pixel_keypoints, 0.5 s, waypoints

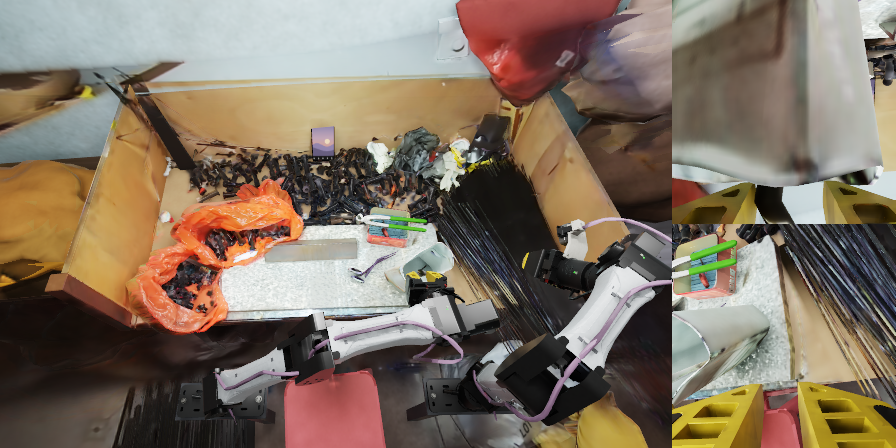R 427 87 802, -36 -10 93, 88 31 37, 15. L 201 123 861, -6 -48 88, -100 2 -6, 29. Camera 972, 0 -51 -86

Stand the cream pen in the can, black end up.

R747577500687555498700562501 L600630500572578499597577500
